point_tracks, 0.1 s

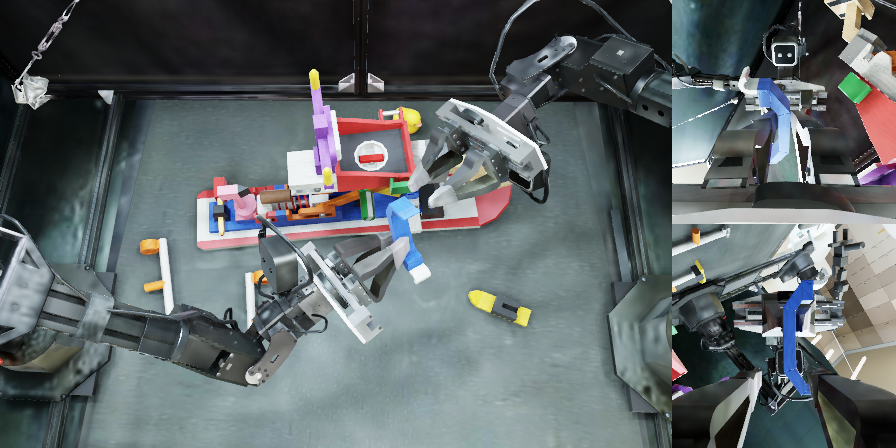R 104 -38 638, -71 70 3, 43 48 -76, 31. L 72 20 650, 77 -64 4, -44 -49 75, 10. Camera 849, -4 -35 -94
0: (503.3, 117.3, 0.634)
1: (415.2, 181.8, 0.657)
2: (440.0, 201.2, 0.618)
10: (318.9, 307.5, 0.645)
11: (391.5, 234.8, 0.661)
12: (405.0, 248.0, 0.639)

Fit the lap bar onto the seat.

0: (494.7, 126.0, 0.629)
1: (406.6, 190.7, 0.653)
2: (430.5, 210.6, 0.615)
10: (318.9, 307.6, 0.645)
11: (393.7, 237.0, 0.658)
12: (402.7, 245.8, 0.643)
